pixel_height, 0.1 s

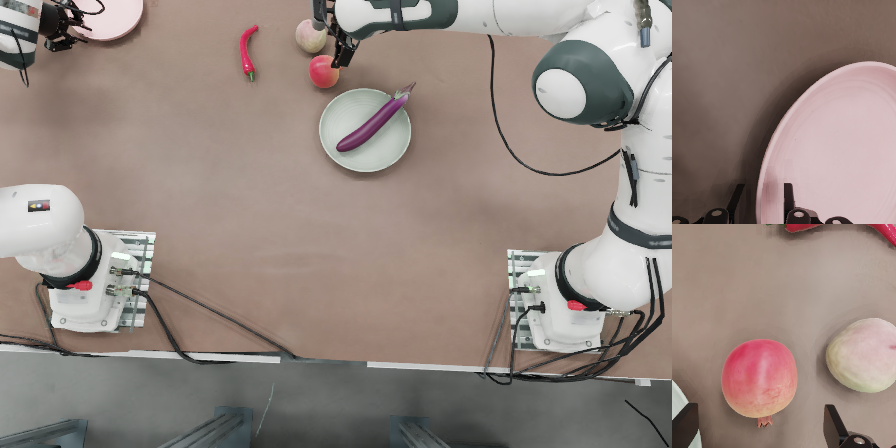R -3 959 697, -30 95 -3, -8 0 100, 88. L -654 1038 806, 24 90 37, 49 -44 75, 30. Camera 1064, 0 96 27, 100 -1 0

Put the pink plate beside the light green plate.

R334051108500500500501 L084034025500500500499
